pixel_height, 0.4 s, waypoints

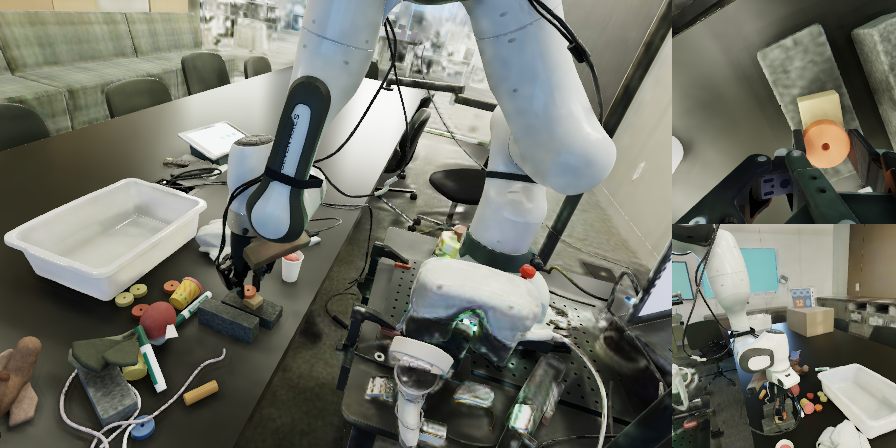R -103 584 636, -1 100 0, -73 -1 -68, 34. Camera 644, 8 52 85, 99 -16 0

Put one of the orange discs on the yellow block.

R253291062500502499466
